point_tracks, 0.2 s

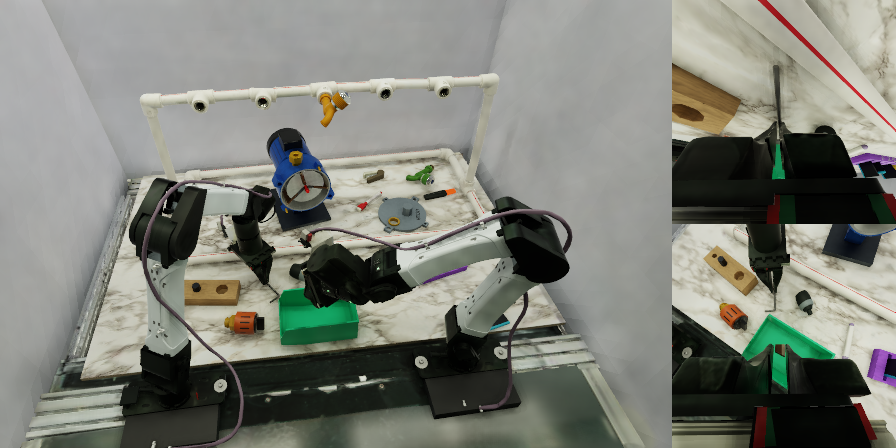R -52 142 937, -57 -5 82, 76 -42 51, 15. L -189 137 1096, -1 71 70, 73 -48 49, 5. Camera 886, 0 -72 -70
0: (344.6, 298.6, 0.838)
1: (306.2, 292.2, 0.928)
2: (318.6, 284.4, 0.945)
10: (257.1, 245.5, 1.012)
11: (266.6, 274.5, 1.103)
12: (258.8, 279.7, 1.090)

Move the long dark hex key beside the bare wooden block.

0: (348.3, 302.7, 0.844)
1: (314.8, 294.7, 0.941)
2: (321.9, 290.0, 0.951)
10: (258.3, 247.1, 1.017)
11: (267.6, 276.3, 1.106)
12: (261.4, 280.5, 1.097)
